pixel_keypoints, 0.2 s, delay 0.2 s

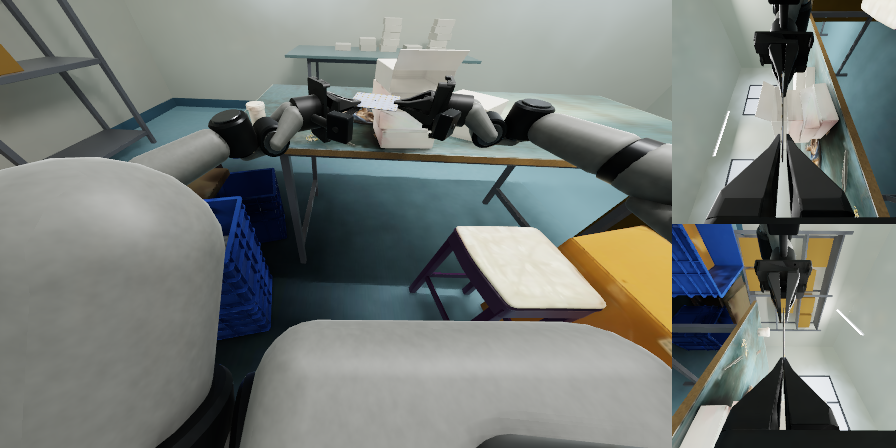R 135 -257 434, -96 -22 18, 2 -68 -73, 1. L 40 -250 426, 86 -36 36, -1 69 73, 7. Base. Camera 304, 2 -69 -73

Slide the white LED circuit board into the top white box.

R627337479568329511569318522 L460338479512350519515295444
